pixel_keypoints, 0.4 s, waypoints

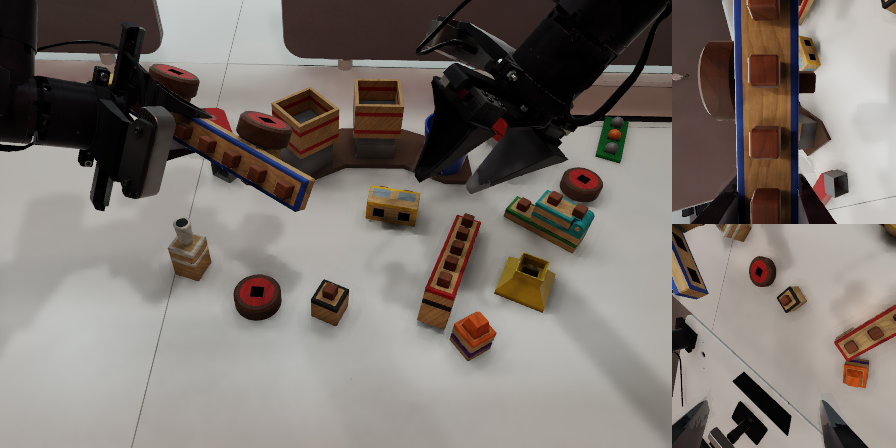R 100 -41 478, -54 66 52, 74 9 66, 68. L -142 -93 567, 77 2 64, -33 87 37, 31. Camera 533, 2 -68 -74

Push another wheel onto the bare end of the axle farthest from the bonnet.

R655311505528470542607467530 L164318492296347499298318521
